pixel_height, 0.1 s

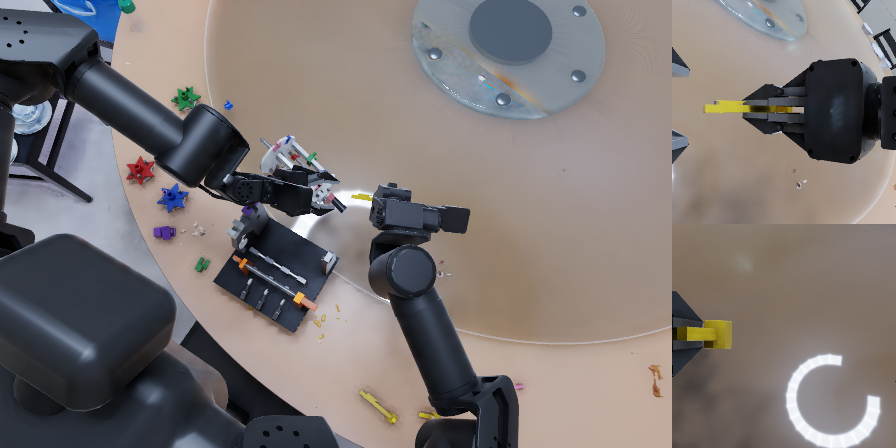R 92 810 309, -12 87 48, -14 46 -87, 8. L -14 784 314, 78 60 17, -16 45 -88, 45. Camera 1010, 0 95 30, 100 0 0

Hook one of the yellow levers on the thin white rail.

R380201200500500500492 L333195224501500499499
